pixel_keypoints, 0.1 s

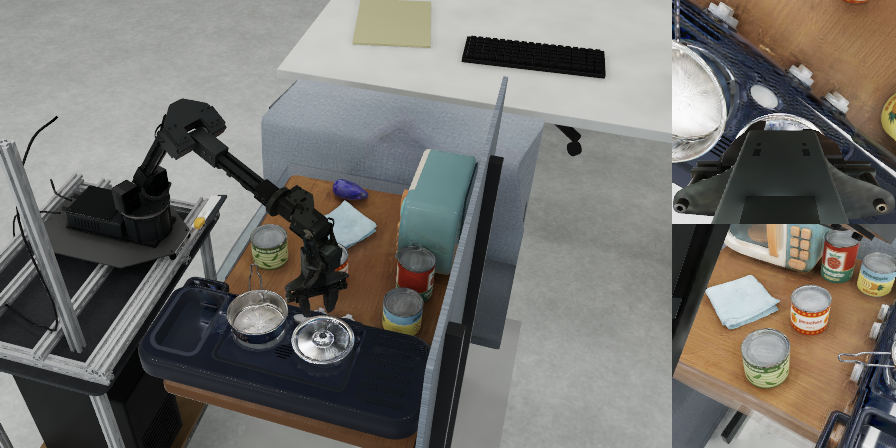R -30 129 1165, -1 75 66, 94 -21 26, 28. Camera 956, 0 -75 -66

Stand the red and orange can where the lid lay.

R480487544465571543496566538
